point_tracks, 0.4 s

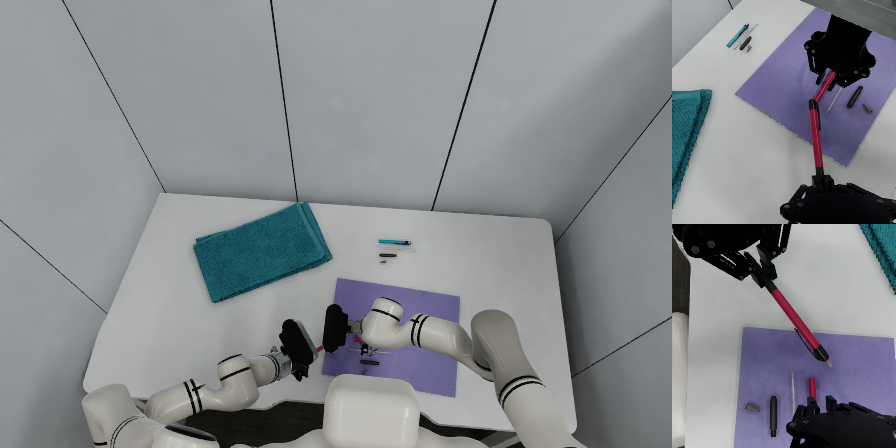R 70 279 1293, -6 30 95, 9 -95 30, 17. L -78 317 1251, 30 11 95, 50 83 -26, 9. Camera 1316, -1 -48 -87
0: (370.7, 333.4, 1.178)
1: (363.9, 346.1, 1.287)
2: (365.1, 330.5, 1.298)
10: (283.1, 365.3, 1.138)
11: (306.2, 363.6, 1.247)
12: (300.2, 352.6, 1.255)

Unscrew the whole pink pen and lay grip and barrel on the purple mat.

0: (382.4, 333.7, 1.164)
1: (370.8, 347.5, 1.271)
2: (373.1, 332.3, 1.283)
10: (291.9, 363.9, 1.140)
11: (314.6, 361.2, 1.249)
12: (311.3, 353.2, 1.254)
